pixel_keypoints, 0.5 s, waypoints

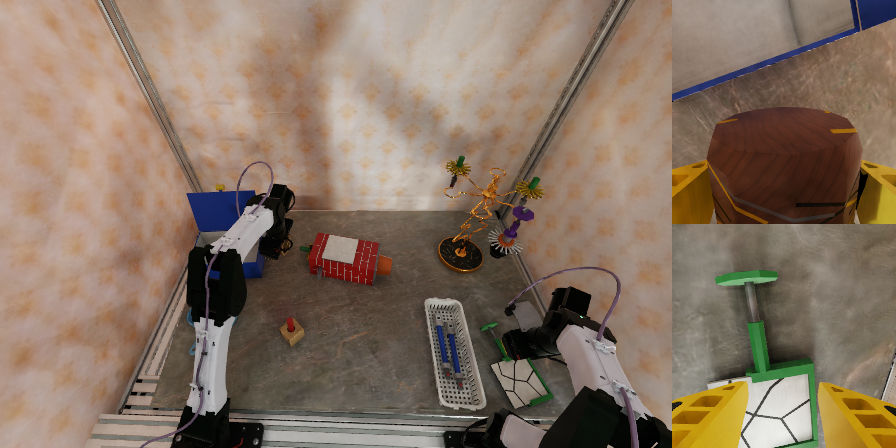R 465 304 725, 12 46 88, 98 -21 -2, 45. L -191 60 947, -13 41 90, 28 -86 43, 78. Camera 823, -1 -69 -72

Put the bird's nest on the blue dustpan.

R709673500670684500699675500 L426501375441507388424542396
